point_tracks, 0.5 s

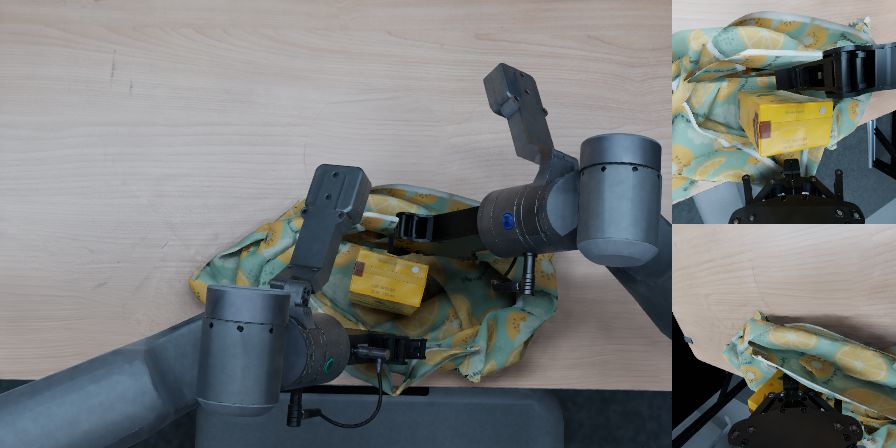R 59 18 1002, -57 13 81, 81 22 54, 0. L 43 108 984, 42 7 91, 90 7 -42, 0. Camera 1071, 0 -16 -99
0: (489.5, 227.0, 0.905)
1: (391.6, 241.6, 0.997)
2: (408.5, 246.1, 1.008)
10: (326.8, 346.6, 0.875)
11: (393.2, 343.9, 0.980)
12: (372.8, 341.5, 0.988)

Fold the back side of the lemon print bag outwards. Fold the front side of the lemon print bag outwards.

0: (487.7, 192.4, 0.931)
1: (392.4, 210.1, 1.023)
2: (408.9, 214.8, 1.034)
10: (326.2, 387.7, 0.899)
11: (391.0, 381.3, 1.003)
12: (371.1, 378.6, 1.012)
